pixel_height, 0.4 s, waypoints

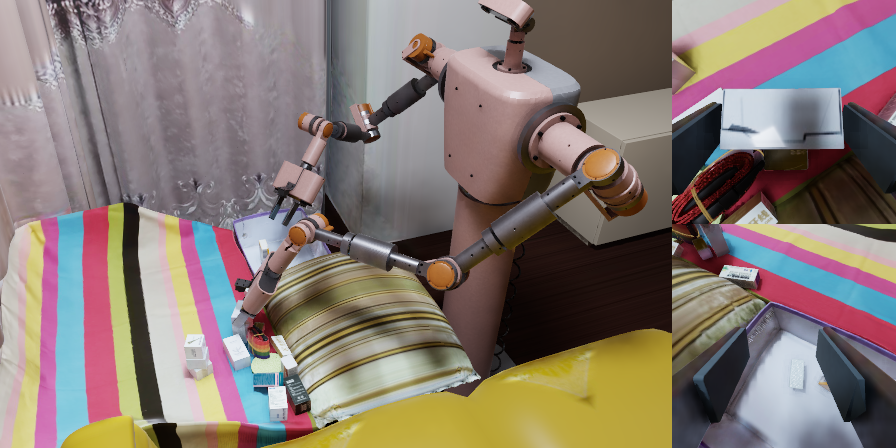R -163 990 1479, -46 71 -54, -76 0 65, 45. L -230 1044 1143, -51 85 8, 16 0 99, 77. Camera 1122, 0 56 83, 100 0 0

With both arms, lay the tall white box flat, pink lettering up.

R280218132500500500501 L242313071500500499501
